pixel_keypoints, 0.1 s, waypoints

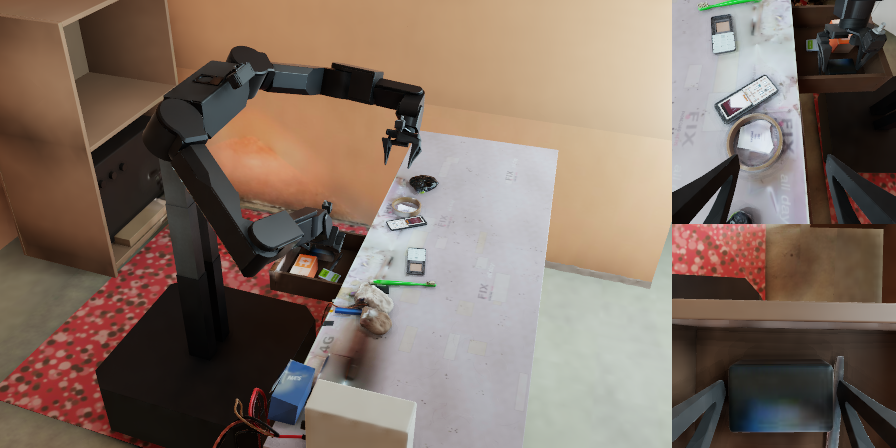R -38 73 2062, 12 52 84, 96 16 -24, 87. L 185 -184 2104, -24 96 -16, -94 -19 28, 68. Camera 1167, 0 -83 -56

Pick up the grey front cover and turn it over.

R484489488472516489509526489 L570353500547405500575413500
